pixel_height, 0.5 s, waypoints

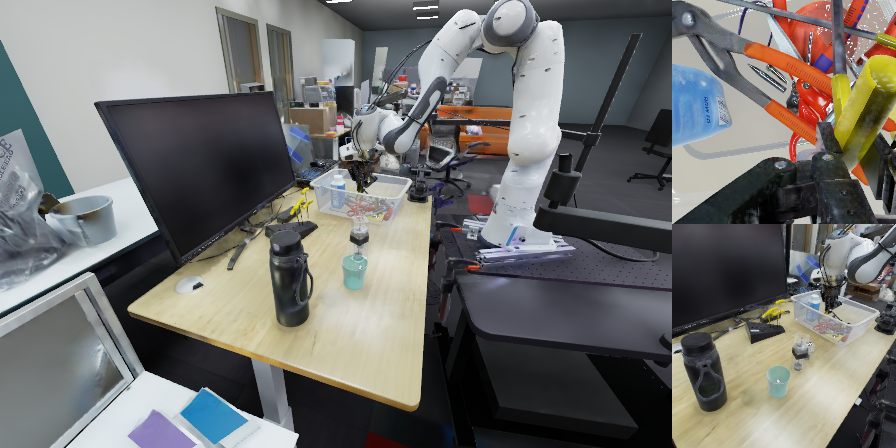R 108 401 1069, 2 93 36, 78 21 -59, 17. Camera 531, 0 47 88, 100 0 0

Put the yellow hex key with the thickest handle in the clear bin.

R364194103504496496483
